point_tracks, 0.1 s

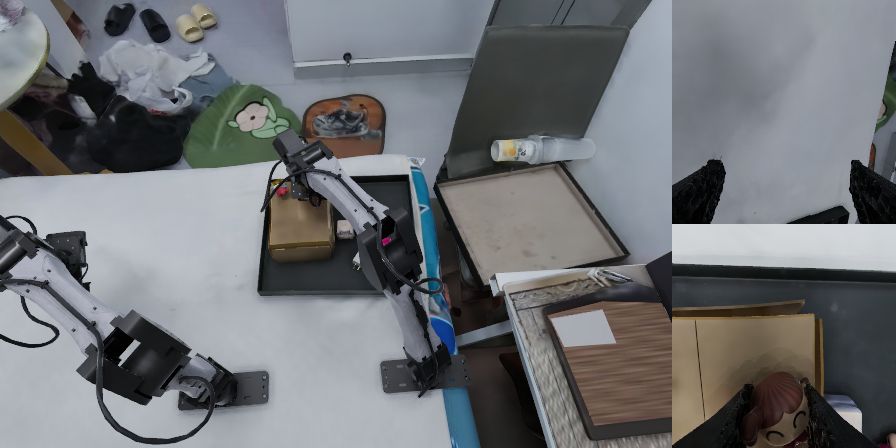R -50 -83 1001, 6 12 99, 100 -4 -6, 33. L -522 83 801, -19 9 98, -12 -99 7, 78. Camera 959, -2 -48 -88
0: (310.7, 180.9, 0.882)
1: (306.2, 192.1, 1.003)
2: (326.8, 191.2, 1.000)
10: (51.5, 265.5, 0.684)
11: (80.4, 240.8, 0.805)
12: (83.8, 288.5, 0.798)

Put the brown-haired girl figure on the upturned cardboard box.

0: (309.2, 182.4, 0.897)
1: (304.1, 192.3, 1.017)
2: (322.9, 191.6, 1.016)
10: (51.6, 265.4, 0.684)
11: (80.5, 240.8, 0.804)
12: (83.9, 288.4, 0.798)
